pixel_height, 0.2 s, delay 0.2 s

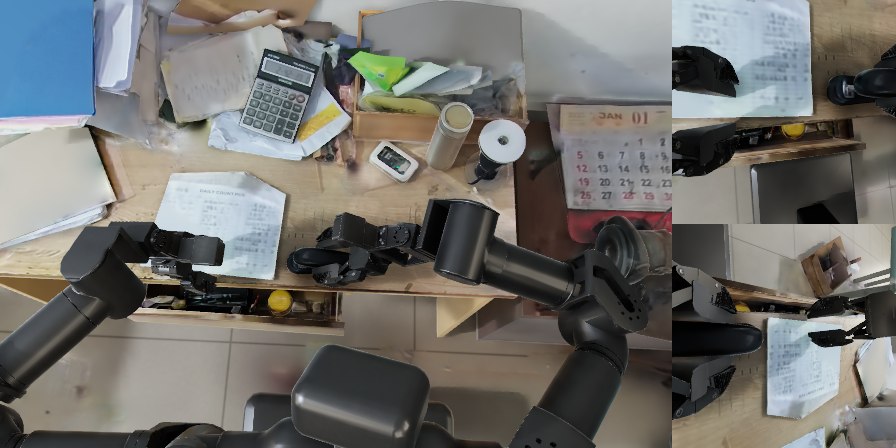R -29 1094 298, -70 71 8, 12 0 99, 38. L -241 1131 289, 35 94 4, -11 9 -99, 34. Camera 1147, 0 95 32, 100 0 0

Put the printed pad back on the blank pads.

R319259052500500500462 L215269012500500500496
